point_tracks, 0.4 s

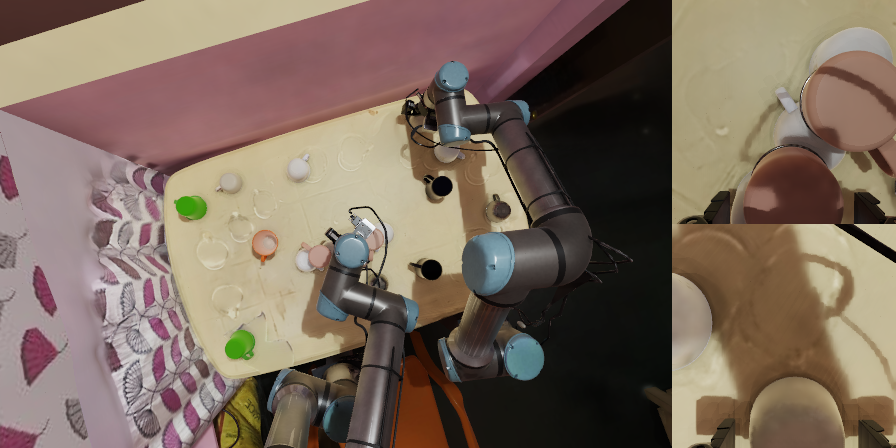R 282 -344 1164, -1 4 100, -98 -20 0, 88. L 30 71 1062, -1 5 100, 75 66 -3, 87. Camera 1162, 1 -5 -100
0: (431.4, 106.1, 1.045)
1: (437.1, 123.2, 1.164)
2: (405.3, 116.6, 1.164)
10: (347.9, 248.3, 0.942)
11: (359.4, 259.3, 1.061)
12: (332.8, 235.9, 1.063)

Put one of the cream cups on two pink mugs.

0: (431.7, 106.0, 1.042)
1: (431.3, 121.9, 1.161)
2: (411.6, 117.8, 1.161)
10: (311.3, 228.3, 0.879)
11: (327.6, 242.9, 0.998)
12: (300.0, 217.0, 1.000)
